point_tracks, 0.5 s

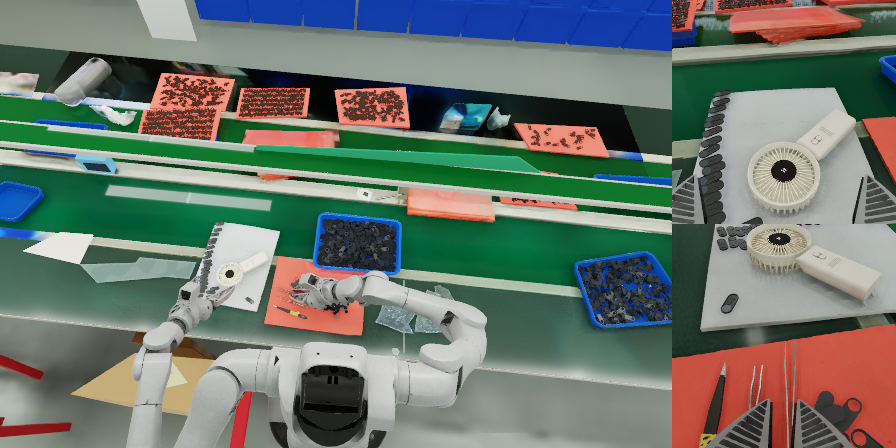R -149 252 1446, -65 16 75, 34 -82 47, 16. L -410 202 1353, 17 -36 92, 97 22 -9, 119. Camera 1424, 3 -49 -87
0: (315.0, 292.5, 1.356)
1: (292.9, 298.1, 1.437)
2: (296.7, 289.1, 1.454)
10: (197.6, 303.0, 1.244)
11: (234.3, 288.5, 1.347)
12: (195.6, 278.9, 1.360)

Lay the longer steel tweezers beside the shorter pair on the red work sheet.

0: (330.0, 289.7, 1.294)
1: (303.6, 301.6, 1.364)
2: (312.0, 280.8, 1.402)
10: (197.7, 303.0, 1.244)
11: (234.5, 288.6, 1.347)
12: (195.5, 278.9, 1.360)
